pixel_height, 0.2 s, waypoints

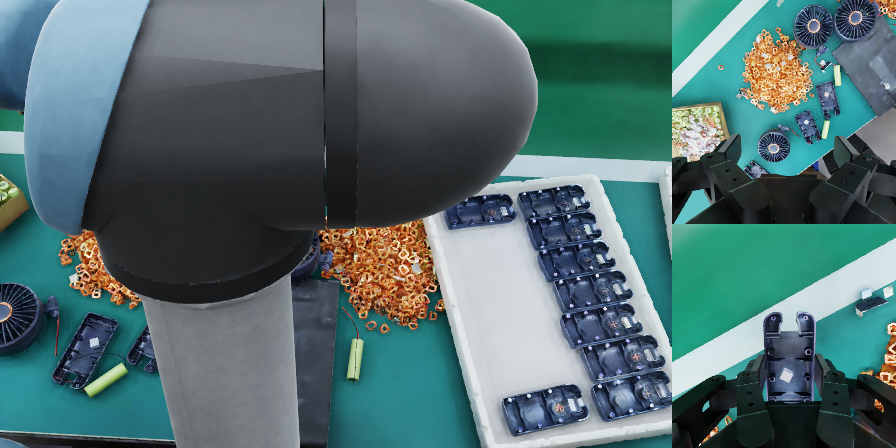R -69 774 631, 0 100 -1, 86 0 -52, 41. L -286 536 463, 0 100 -1, 71 -1 -71, 85. Camera 838, 0 84 55, 100 0 0

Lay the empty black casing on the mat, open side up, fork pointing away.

R285140071501500500460 L035123302
